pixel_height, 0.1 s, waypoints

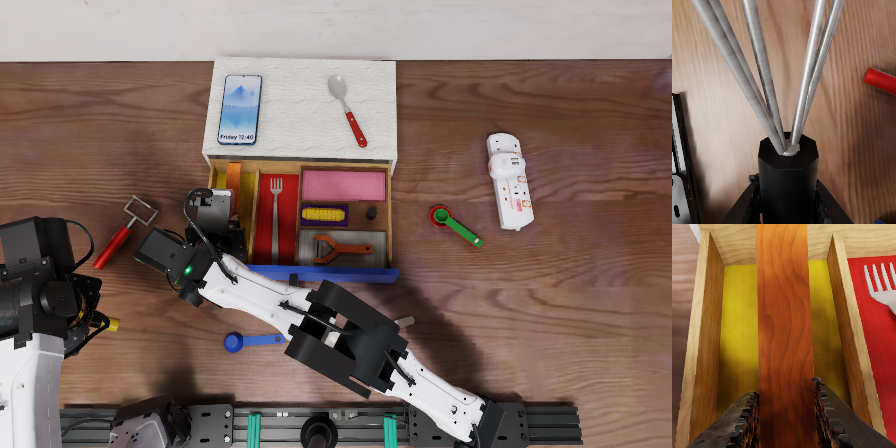R -199 814 285, 5 67 74, 100 -1 -6, 25. L -385 673 88, -41 91 6, 17 1 98, 20. Camera 866, 1 95 32, 100 -1 0

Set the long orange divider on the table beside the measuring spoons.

R223211102505499504475 L069316194500499500480
